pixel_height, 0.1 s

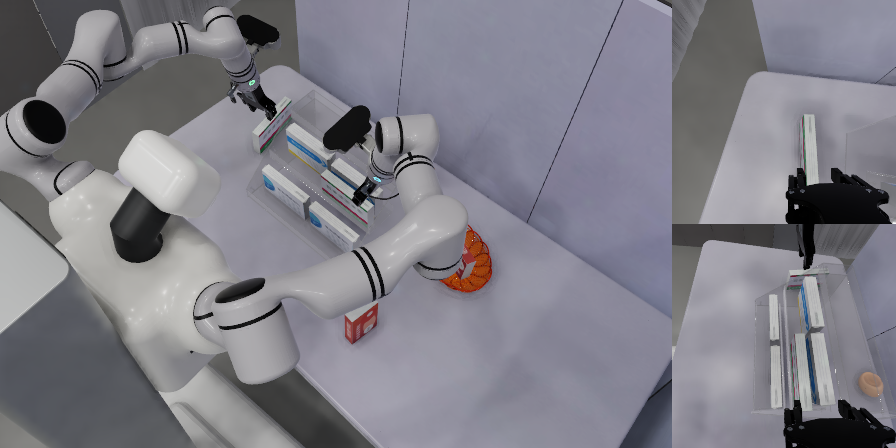R 60 1110 767, -11 93 34, 70 -17 69, 51. L -174 1195 1044, 11 96 24, 84 4 -54, 41. Camera 1315, 0 85 53, 100 1 0

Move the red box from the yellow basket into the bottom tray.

R388195205496509493507 L262111120500500500501
